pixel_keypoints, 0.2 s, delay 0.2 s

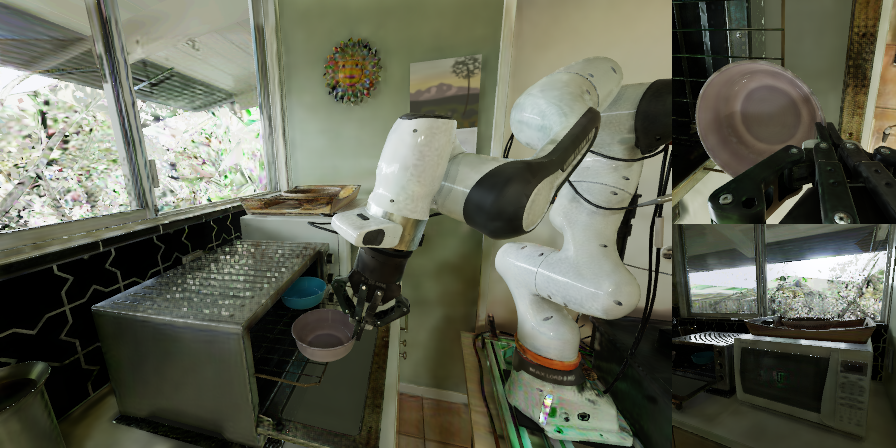R 37 180 437, -24 93 29, 94 30 -18, 4. Camera 476, -4 -97 -22

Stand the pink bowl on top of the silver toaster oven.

R530471510506569506517574509
